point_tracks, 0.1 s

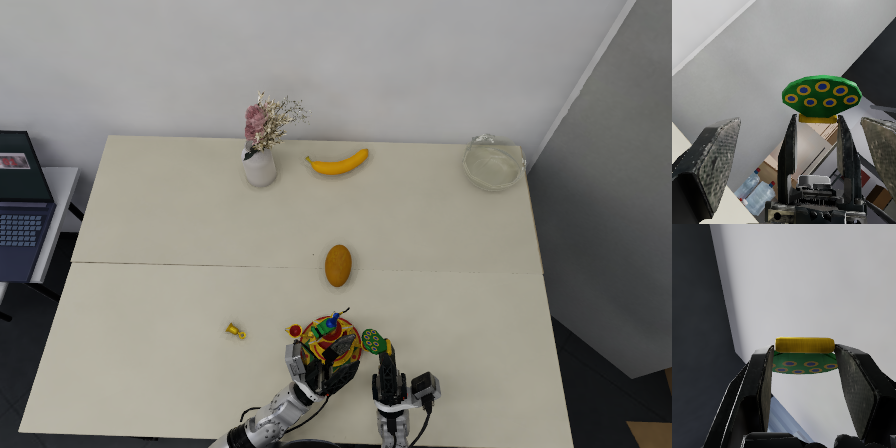R 89 225 829, -11 -93 -36, 9 -37 92, 35. L 30 231 850, 71 -67 -21, 4 34 -94, 75. Camera 1107, -2 -46 -89
0: (391.0, 405.2, 0.872)
1: (386.7, 361.7, 0.803)
2: (386.5, 342.1, 0.855)
10: (306.3, 391.2, 0.875)
11: (354.5, 368.0, 0.805)
12: (350.6, 336.7, 0.895)

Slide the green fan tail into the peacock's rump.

0: (389.8, 407.1, 0.872)
1: (388.1, 355.8, 0.822)
2: (387.8, 349.0, 0.841)
10: (313.7, 393.4, 0.871)
11: (360.6, 371.9, 0.795)
12: (358.7, 339.2, 0.885)
